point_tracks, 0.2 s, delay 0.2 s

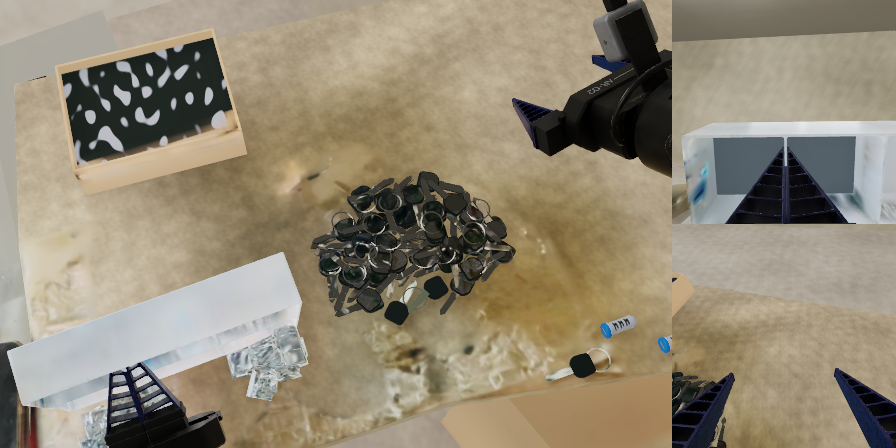R 234 -150 849, -43 -42 80, 86 -47 21, 103. L -183 107 684, -32 -94 -8, 93 -33 15, 2. Camera 854, 0 -38 -93
0: (643.0, 117.8, 0.753)
1: (511.5, 107.3, 0.836)
2: (605.5, 56.0, 0.861)
10: (166.9, 480.7, 0.693)
11: (131.7, 345.6, 0.685)
12: (106.4, 354.7, 0.682)

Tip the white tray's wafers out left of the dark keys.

10: (143.2, 426.3, 0.672)
11: (113.1, 287.8, 0.699)
12: (90.4, 295.6, 0.696)
